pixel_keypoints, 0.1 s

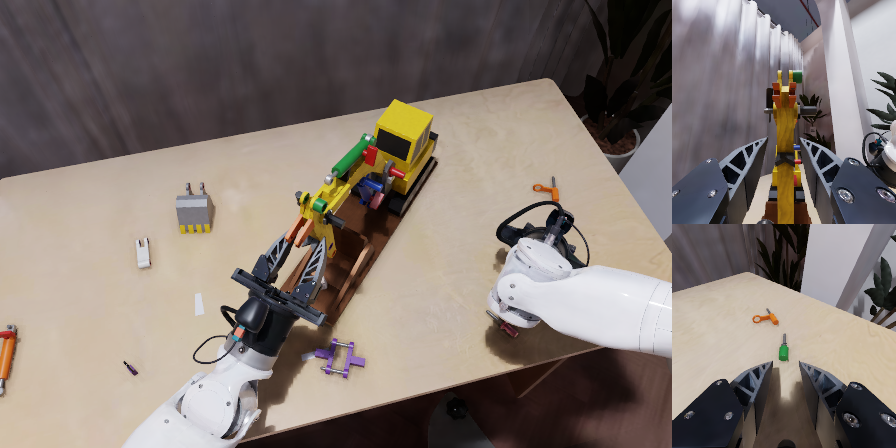R 368 29 907, 44 -23 87, 83 47 -30, 32. L -37 25 730, 47 -88 8, 86 43 -28, 37. Camera 819, 0 -54 -84

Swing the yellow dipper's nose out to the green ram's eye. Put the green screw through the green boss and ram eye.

R703549517696508516726532515 L438628500497528502460501504
